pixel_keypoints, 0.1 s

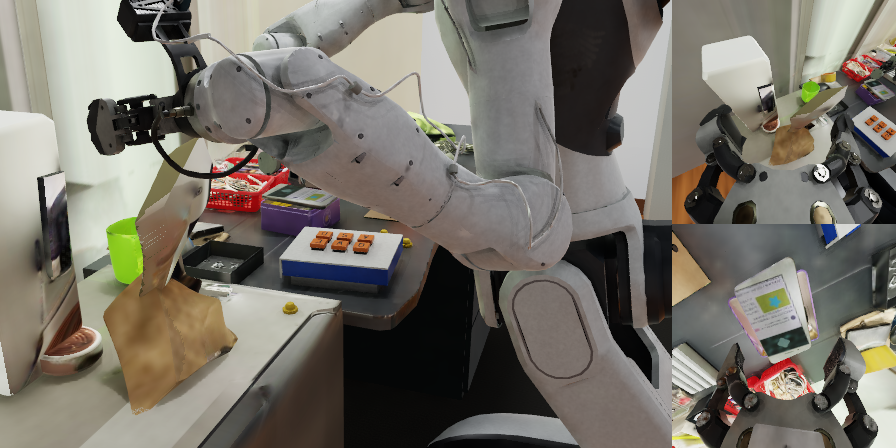R -87 -103 1516, 11 99 8, -72 14 -68, 116. L -220 -118 856, -67 -1 74, 72 -24 65, 120. Camera 543, -1 -94 -35

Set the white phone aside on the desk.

R450341494479421502438437498
